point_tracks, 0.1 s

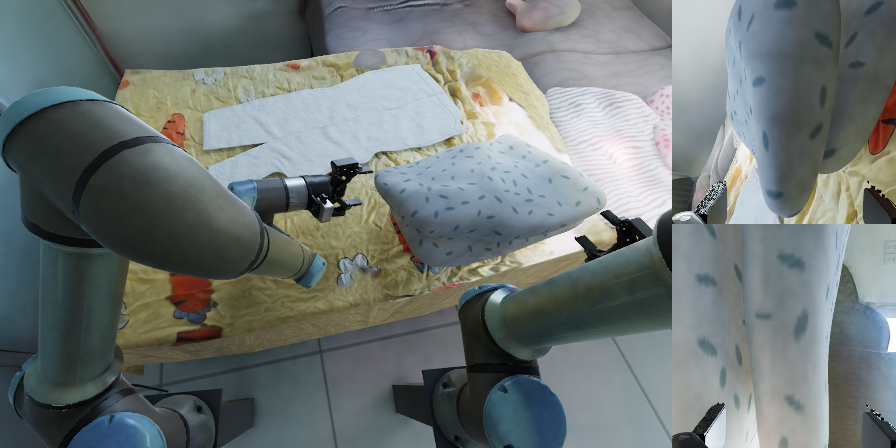R 573 1 687, -29 -73 62, -6 -63 -77, 87. L 71 -93 757, 87 -15 48, -20 78 60, 87. Camera 751, 4 -46 -89
0: (639.4, 268.5, 0.612)
1: (578.1, 238.7, 0.728)
2: (606.3, 208.5, 0.645)
10: (321.7, 190.8, 0.699)
11: (359.6, 203.9, 0.789)
12: (370.7, 167.0, 0.725)

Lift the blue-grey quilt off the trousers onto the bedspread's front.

0: (668.4, 277.8, 0.570)
1: (598.5, 244.6, 0.686)
2: (631.2, 213.0, 0.602)
10: (308.9, 186.3, 0.663)
11: (350.2, 200.4, 0.753)
12: (361.0, 161.2, 0.688)
